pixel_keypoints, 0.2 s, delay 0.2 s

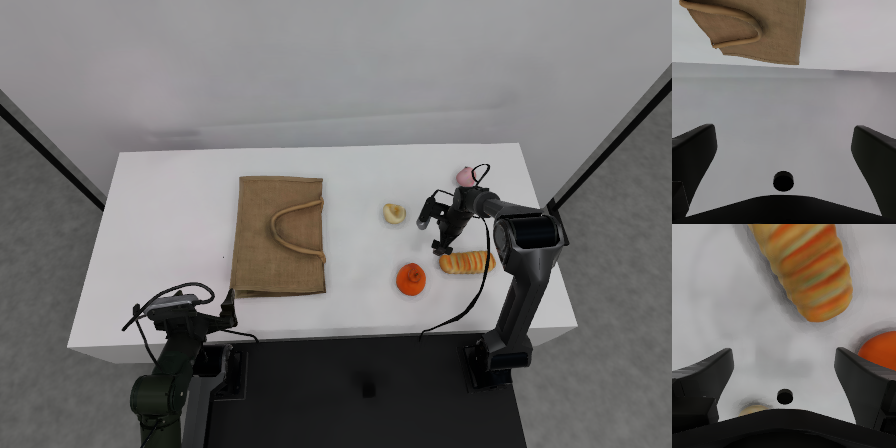R 303 39 1128, -4 44 90, -44 80 -41, 91. L -265 147 805, 2 -52 85, -100 4 5, 99. Camera 1092, -1 -47 -88

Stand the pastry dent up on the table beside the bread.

R592467524595477519565509532 L350677500
